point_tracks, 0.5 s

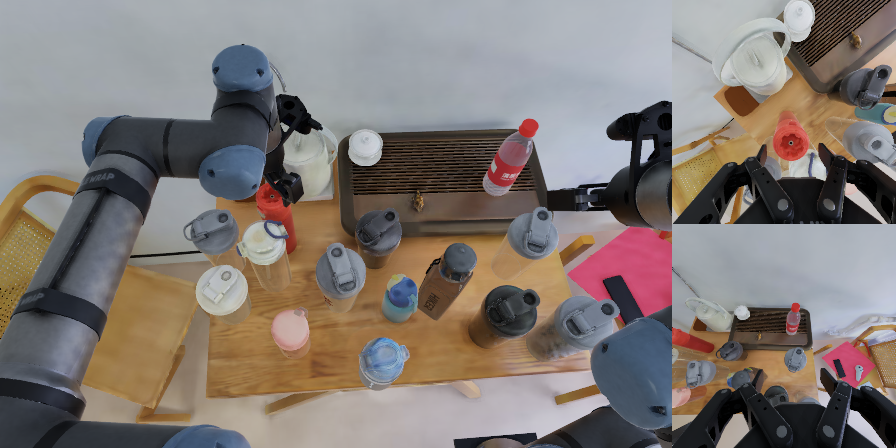R 354 -39 669, -2 -4 100, 100 -7 2, 88. L -122 -61 878, 0 45 89, 81 53 -27, 81. Camera 997, 0 -45 -89
0: (638.7, 195.5, 0.549)
1: (545.4, 199.4, 0.667)
2: (619.3, 194.3, 0.670)
10: (262.0, 154.4, 0.771)
11: (292.0, 205.6, 0.865)
12: (250.6, 178.3, 0.892)

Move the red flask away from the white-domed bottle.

10: (263.6, 163.5, 0.795)
11: (292.7, 212.4, 0.888)
12: (252.2, 185.5, 0.915)
